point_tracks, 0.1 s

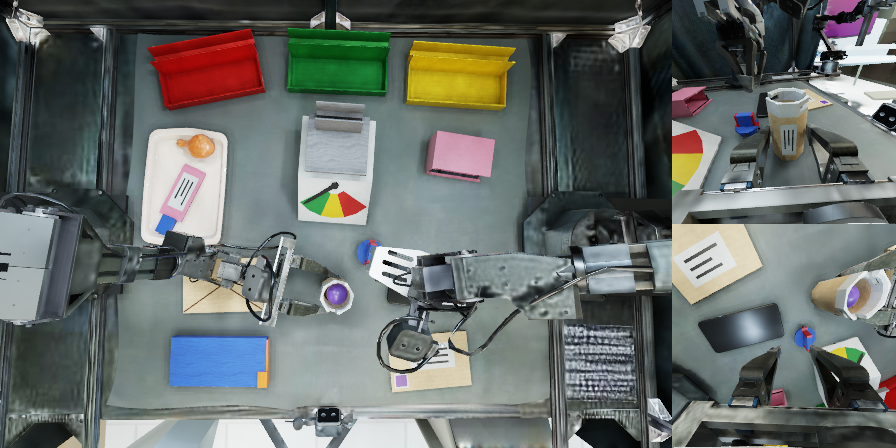R 100 76 609, -20 11 97, -93 -32 -15, 40. L -9 121 647, 96 27 11, -26 96 -9, 52. Camera 705, 2 -7 -100
0: (427.2, 270.5, 0.492)
1: (411.9, 274.8, 0.613)
2: (379.1, 263.7, 0.604)
10: (264.8, 275.2, 0.635)
11: (325.7, 312.1, 0.644)
12: (336.2, 272.6, 0.650)

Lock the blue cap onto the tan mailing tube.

0: (409.8, 263.8, 0.485)
1: (403.1, 267.3, 0.607)
2: (369.1, 257.4, 0.601)
10: (264.9, 275.1, 0.634)
11: (326.7, 308.8, 0.644)
12: (335.5, 275.7, 0.650)
